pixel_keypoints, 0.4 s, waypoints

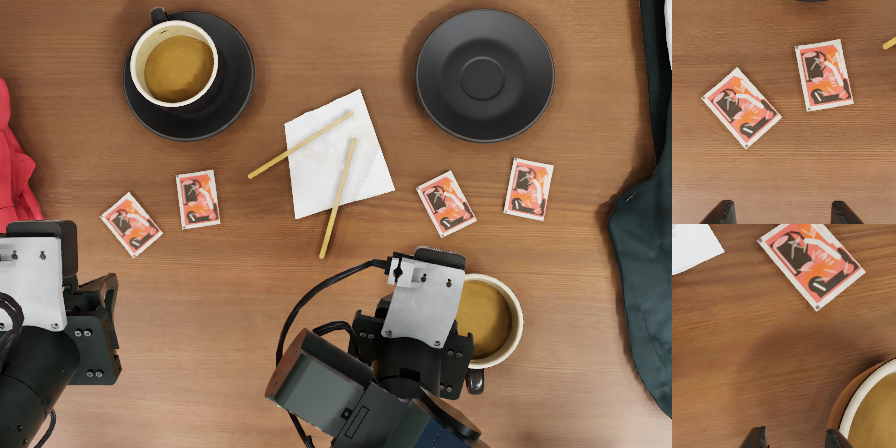R 75 77 605, 17 -45 88, 98 19 -9, 22. L -215 55 541, 5 -46 89, 100 -1 -7, 33. Camera 718, -6 -10 -99

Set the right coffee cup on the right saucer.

R599754489576633499623645498 L189737501288594501224595500
